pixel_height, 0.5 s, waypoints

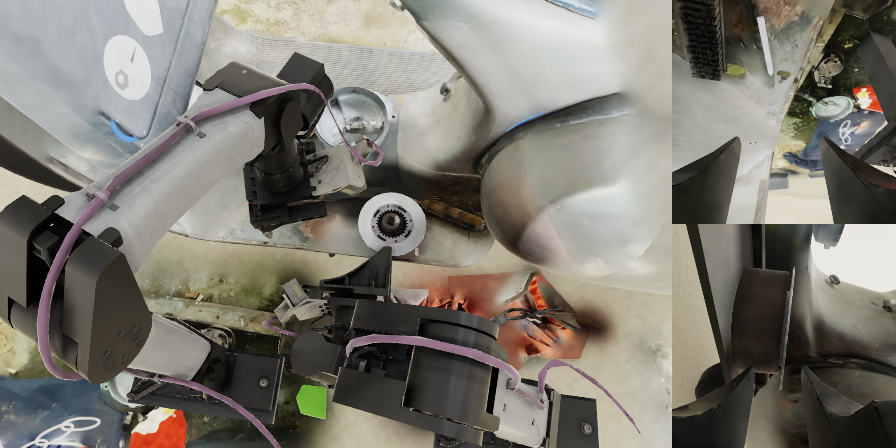R 33 693 215, 12 8 99, -6 -99 9, 35. L -137 623 275, 0 100 -1, 17 -1 -99, 60. Camera 736, -5 93 37, 100 6 0

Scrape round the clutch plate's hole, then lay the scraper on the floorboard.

R398274088500478511517 L268208112500500500501
